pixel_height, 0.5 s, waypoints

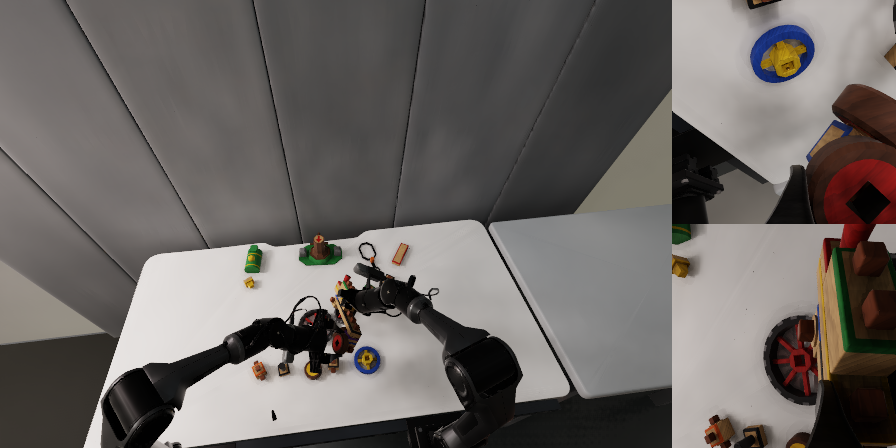R 17 848 426, -47 82 32, 85 52 -10, 31. L -17 823 304, 64 75 16, 10 -29 95, 51. Camera 1007, -2 76 65, 100 3 0

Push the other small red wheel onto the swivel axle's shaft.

R351303156502499497469 L336335213502500499460
